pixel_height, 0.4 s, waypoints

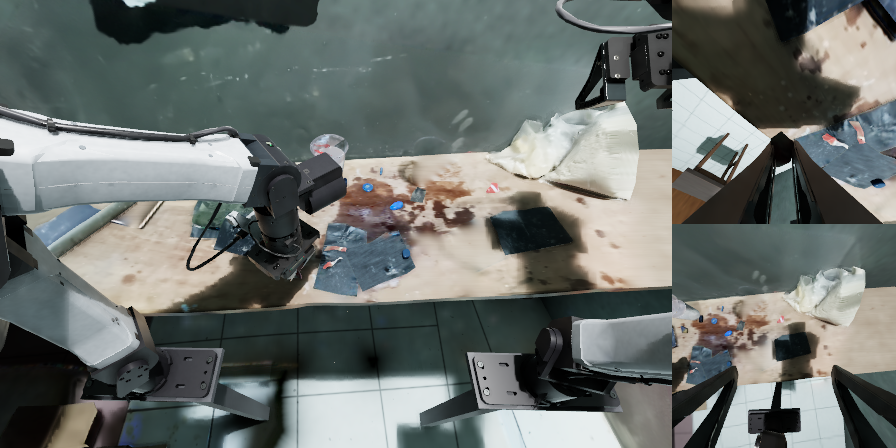R 358 239 356, 2 87 49, 100 0 -4, 98. L -96 498 256, -3 100 -2, 61 3 79, 20. Camera 559, -3 81 58, 100 3 0

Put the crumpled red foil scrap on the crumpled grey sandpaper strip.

R626099320 L332272038502507498494
